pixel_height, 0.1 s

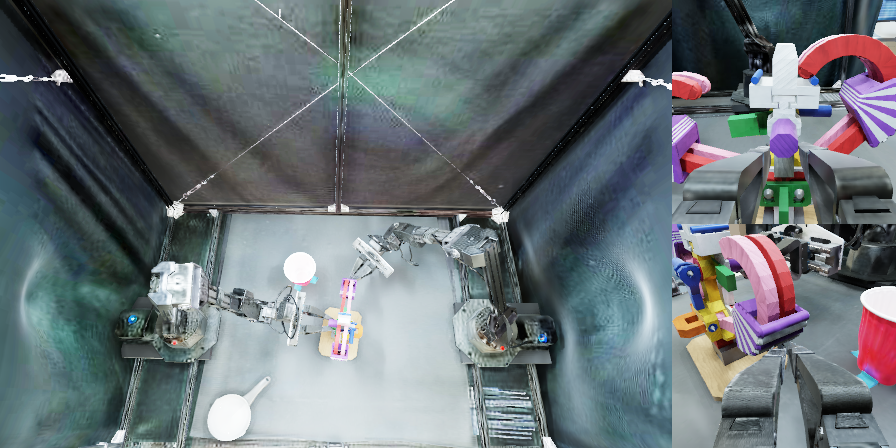R 65 1128 356, -70 10 -70, -71 1 71, 0. L -2 1105 218, 99 2 -14, -14 0 -99, 19. Camera 1240, 1 90 44, 100 -1 0

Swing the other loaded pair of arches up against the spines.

R352280134500500501500 L330323135500500500489
